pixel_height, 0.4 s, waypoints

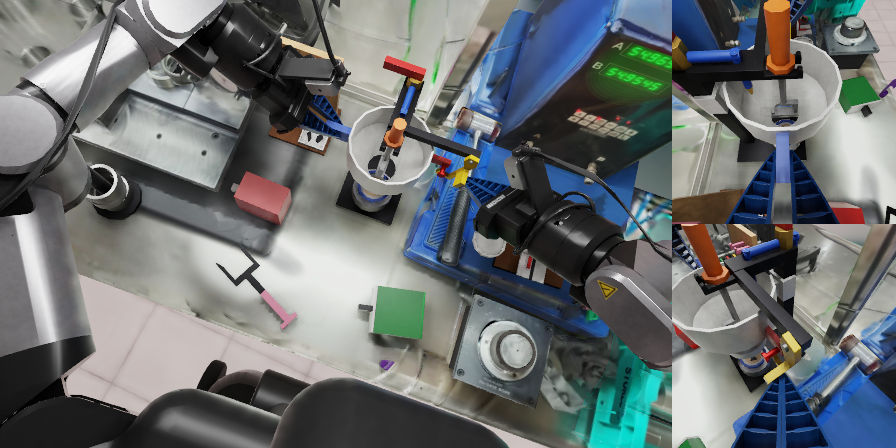R 250 655 245, -45 61 65, 82 0 57, 0. L 36 650 330, 72 64 -26, -34 0 -94, 12. Camera 882, 6 96 26, 100 -6 0

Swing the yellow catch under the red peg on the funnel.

R467182227500500500500 L335130229500500500488
